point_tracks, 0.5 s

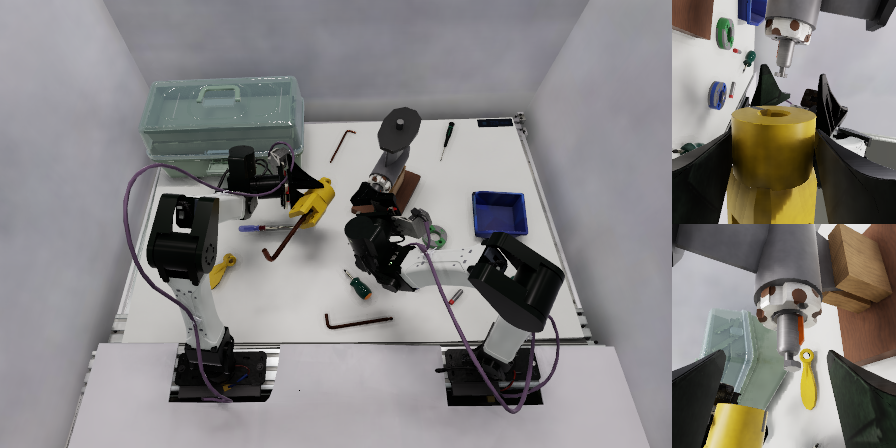R 88 -62 935, 27 -78 57, 42 63 66, 81. L -43 -72 954, 98 -9 20, 10 -62 -78, 63. Camera 946, -2 -50 -87
0: (361.3, 238.2, 0.867)
1: (365.3, 182.9, 0.901)
2: (380.5, 211.6, 0.968)
10: (268.0, 198.1, 0.931)
11: (319.2, 182.2, 0.922)
12: (317.1, 205.5, 0.986)

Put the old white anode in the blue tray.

0: (363.5, 233.5, 0.884)
1: (365.5, 180.0, 0.923)
2: (382.6, 208.2, 0.986)
10: (267.8, 198.5, 0.932)
11: (318.4, 188.6, 0.942)
12: (317.2, 200.3, 0.973)
